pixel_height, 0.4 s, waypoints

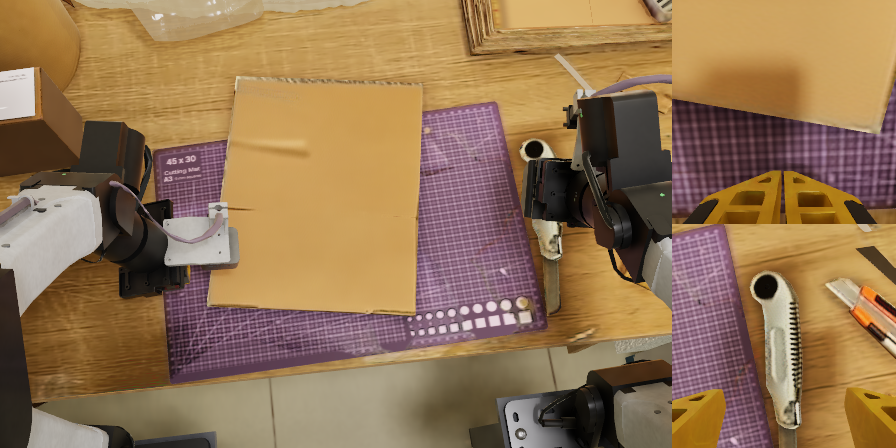R 240 756 277, 3 89 45, 100 -1 -6, 61. L -207 840 211, 23 97 1, 12 -2 -99, 0. Camera 868, -2 95 30, 100 3 0

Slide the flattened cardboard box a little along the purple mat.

R572186112500500500499 L187268021500503498500
